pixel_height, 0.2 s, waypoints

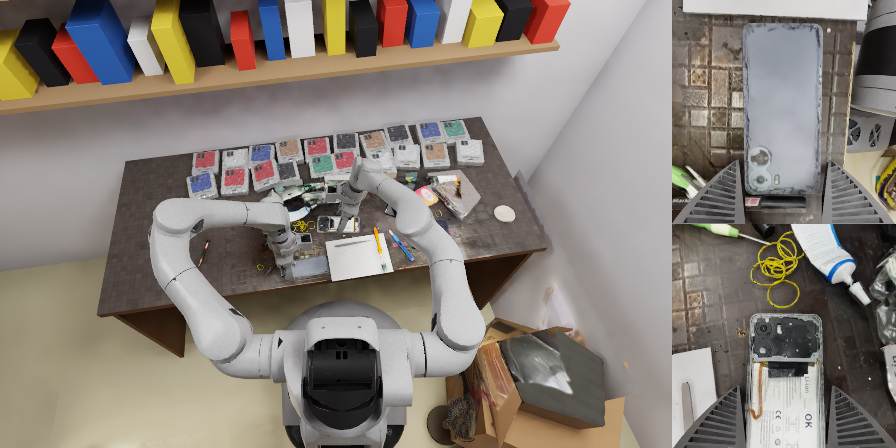R -13 1253 790, -26 97 1, 3 0 100, 80. L -194 1260 594, 0 100 0, 20 0 -98, 79. Camera 1274, -2 85 53, 100 2 0

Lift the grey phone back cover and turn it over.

R339222021500500500499 L290269016500500500502
